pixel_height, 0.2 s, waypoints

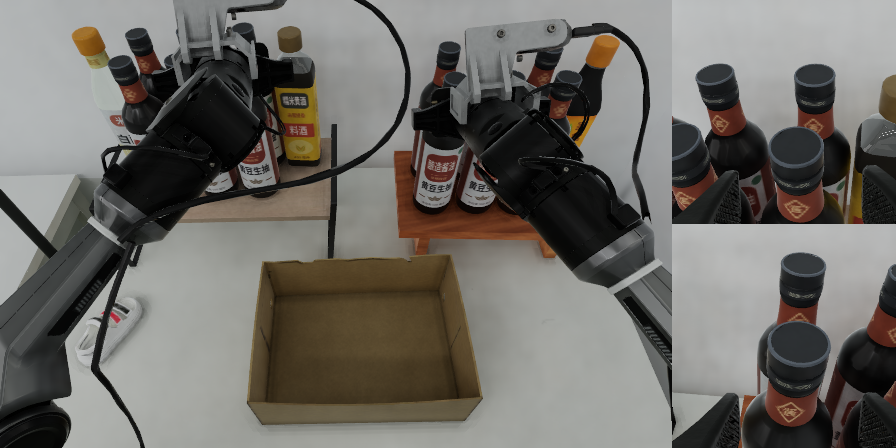R 146 333 447, 1 40 92, 100 -6 2, 50. L -139 285 467, -17 33 93, 99 4 16, 51. Camera 708, -3 79 61, 100 4 0

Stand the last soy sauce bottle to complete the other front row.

R464100375500500500501 L228063423501499502501
